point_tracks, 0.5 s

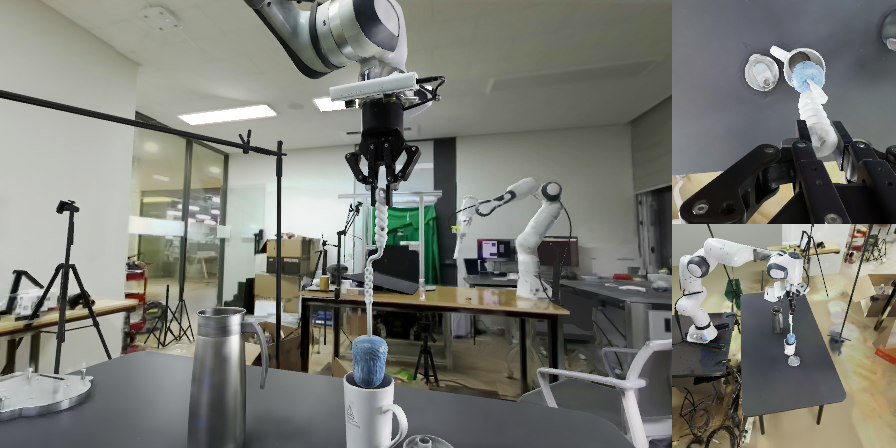R 80 -43 569, -2 100 -8, -91 2 41, 22. Camera 344, 1 -100 8
0: (382.3, 132.2, 0.579)
1: (393.8, 198.7, 0.561)
2: (370.3, 199.9, 0.578)

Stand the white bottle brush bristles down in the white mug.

0: (361.0, 165.2, 0.532)
1: (372.3, 238.5, 0.530)
2: (360.6, 239.0, 0.539)
